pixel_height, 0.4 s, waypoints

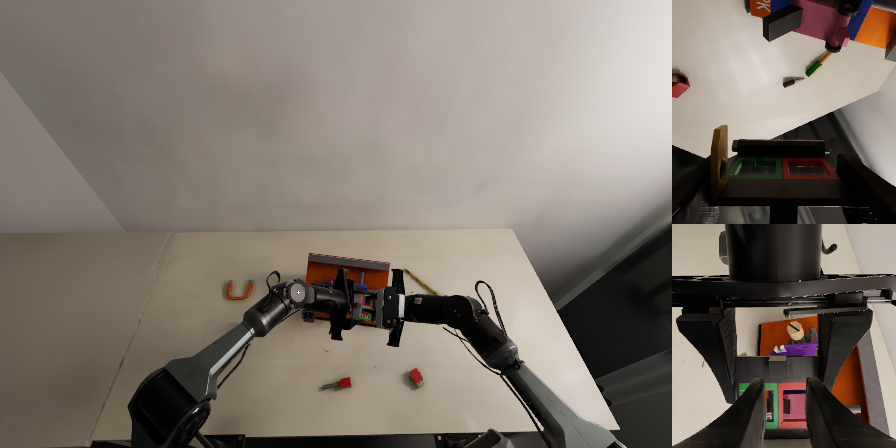R 97 644 327, -67 64 38, 11 -42 90, 24. L 74 692 347, 73 64 21, 9 -41 91, 63. Camera 926, 2 74 67, 100 -2 0

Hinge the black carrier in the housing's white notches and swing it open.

R374306280489508505501 L353304249500500500459
